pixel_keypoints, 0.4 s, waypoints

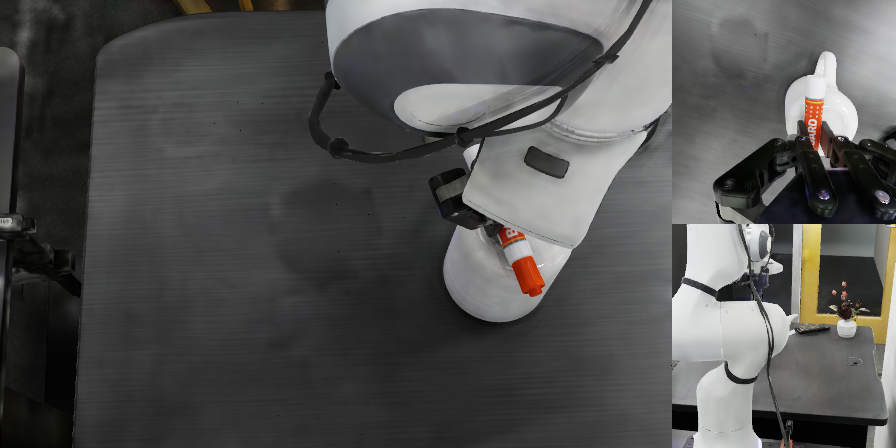R 120 -8 661, -5 35 94, 94 -29 15, 18. Camera 760, 1 -35 -94

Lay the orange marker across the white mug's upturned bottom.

R724376508673491509698478504
